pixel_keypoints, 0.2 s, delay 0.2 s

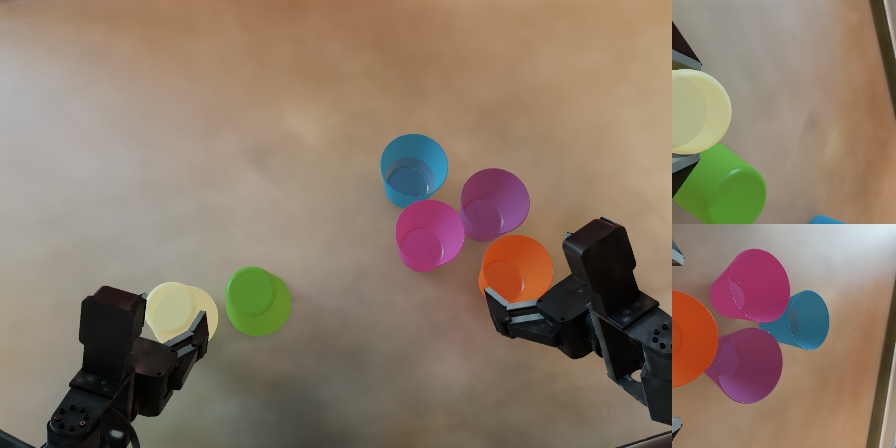R 204 46 779, -39 -38 84, 83 -53 14, 100. L -181 101 789, 20 -46 86, 96 27 -8, 60. Camera 869, 0 -27 -96

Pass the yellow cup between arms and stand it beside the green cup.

R747638543635600538713520537 L290745518368653516310626515
